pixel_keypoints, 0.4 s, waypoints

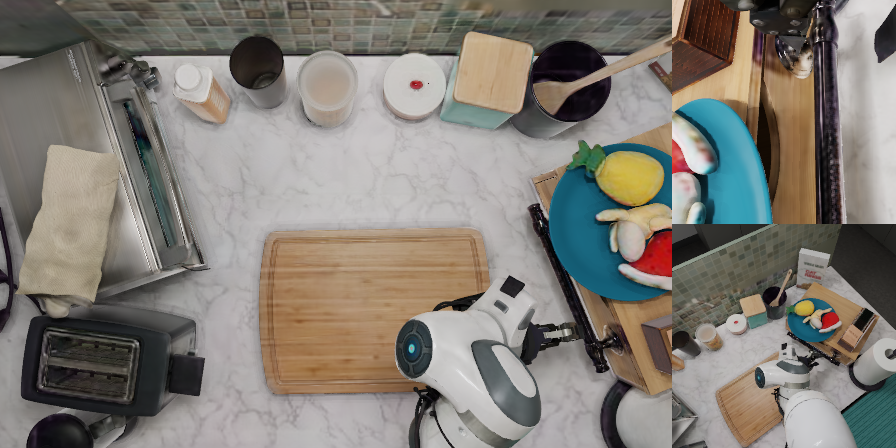R 377 181 927, 74 6 67, -65 30 70, 47. Camera 1070, -1 -5 -100

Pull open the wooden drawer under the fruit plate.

R712653557762643555729651549
